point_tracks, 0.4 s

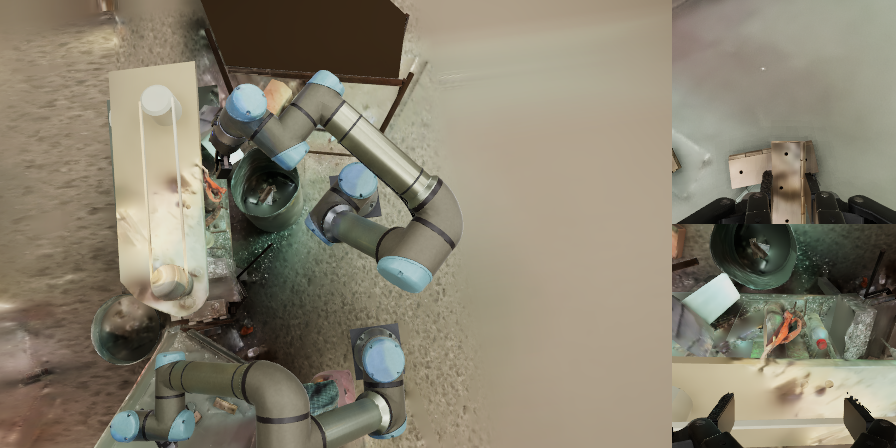R -314 -171 1214, -45 24 86, 14 97 -20, 88. L -484 622 1479, 16 35 92, -81 58 -8, 28. Camera 2060, 0 -16 -99
0: (225.9, 139.0, 1.110)
1: (212.8, 138.3, 1.225)
2: (216.5, 177.4, 1.203)
10: (163.2, 422.8, 1.369)
11: (176.0, 426.0, 1.478)
12: (188.6, 416.7, 1.481)

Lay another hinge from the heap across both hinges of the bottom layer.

10: (162.3, 426.7, 1.316)
11: (178.7, 425.5, 1.427)
12: (184.5, 422.2, 1.428)
